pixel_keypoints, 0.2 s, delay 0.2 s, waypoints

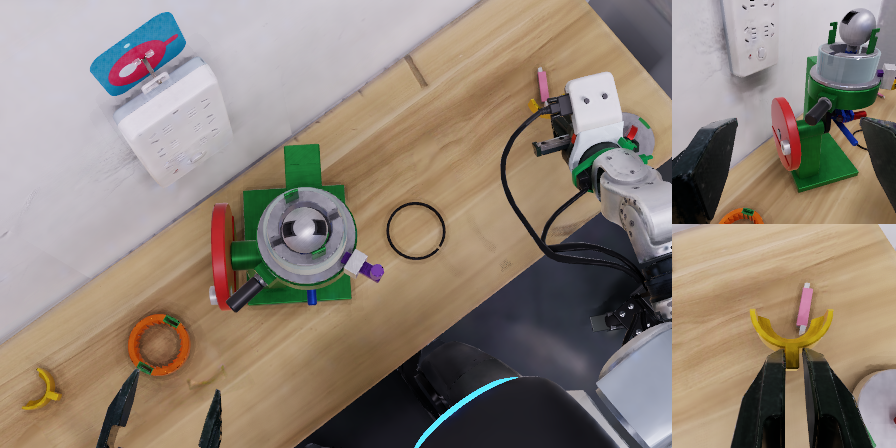R 261 -121 1022, -19 -53 82, 96 -26 5, 7. L -145 154 791, 26 -93 26, 97 25 -5, 69. Camera 1050, 0 -21 -98

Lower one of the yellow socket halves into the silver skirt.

R764421453685369455700354456 L297905500389777499289735500
